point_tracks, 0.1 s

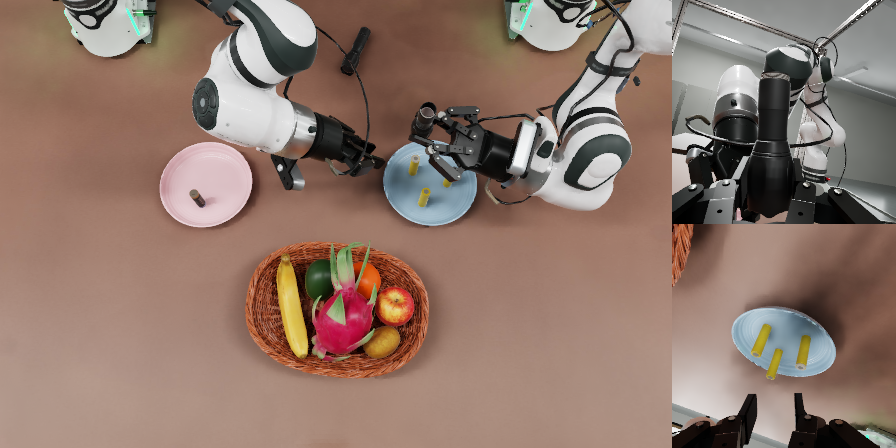R 68 -127 966, 70 13 70, -39 -76 53, 36. L 142 -162 875, -93 -31 -20, 29 -95 13, 37. Camera 1050, -2 -33 -94
0: (326.4, 140.1, 0.882)
1: (379.2, 166.0, 0.952)
2: (366.4, 145.4, 0.981)
10: (482.6, 151.9, 0.900)
11: (425.1, 111.8, 0.879)
12: (415.8, 143.4, 0.872)

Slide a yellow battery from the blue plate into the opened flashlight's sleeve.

0: (346.2, 146.3, 0.906)
1: (394.9, 177.2, 0.972)
2: (388.2, 152.9, 0.998)
10: (482.5, 152.0, 0.899)
11: (422.0, 122.1, 0.877)
12: (418.8, 133.1, 0.874)
